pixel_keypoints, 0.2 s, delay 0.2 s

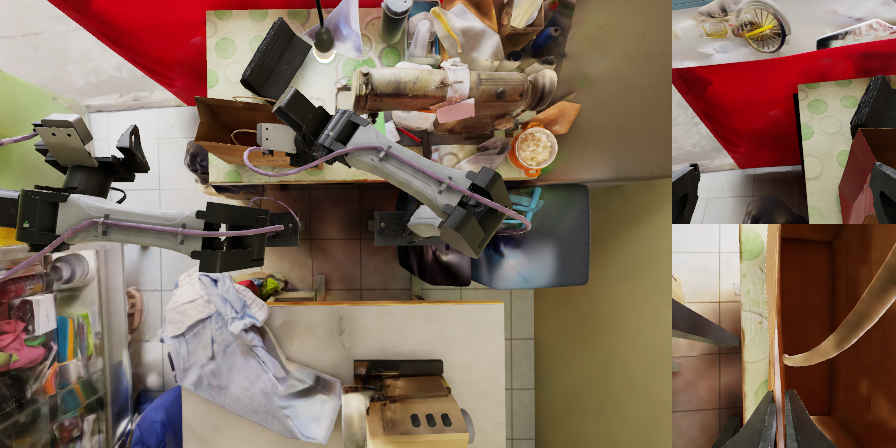R -111 -182 658, -53 -10 84, 3 -99 -10, 3. L -419 -169 498, -5 -92 38, 99 -1 12, 88. Camera 881, 0 1 -100

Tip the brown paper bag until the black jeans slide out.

R477376499453393498453382499 L253447500305364500238361499
